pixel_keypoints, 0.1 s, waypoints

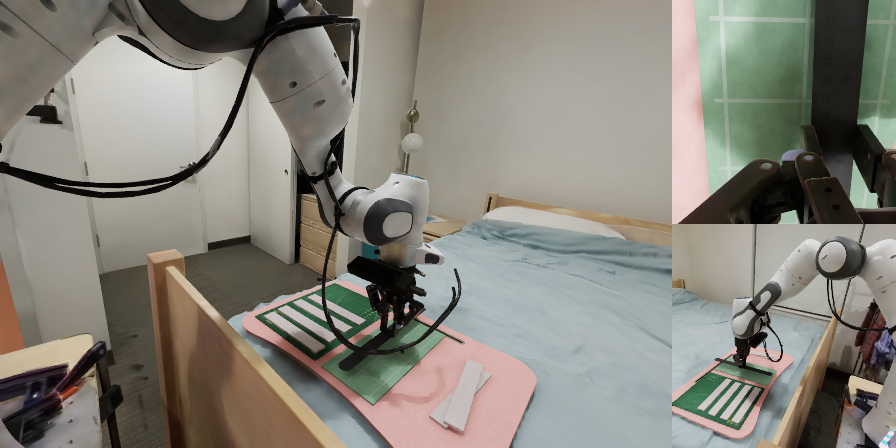R 122 237 672, -6 96 27, -74 -23 63, 26. Camera 458, 7 -96 -26

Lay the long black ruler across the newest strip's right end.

R539554557538627564531621539
